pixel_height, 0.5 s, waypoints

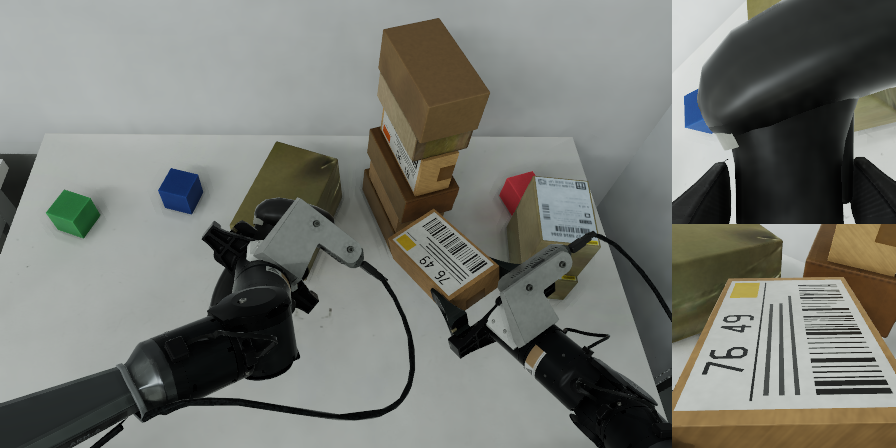R 179 616 323, -47 37 80, 83 -13 54, 78. L -76 578 345, -12 65 75, 78 53 -34, 54. Camera 779, 2 83 55, 100 -3 0

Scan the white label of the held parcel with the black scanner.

R517243213519523506459 L272282165486483476460
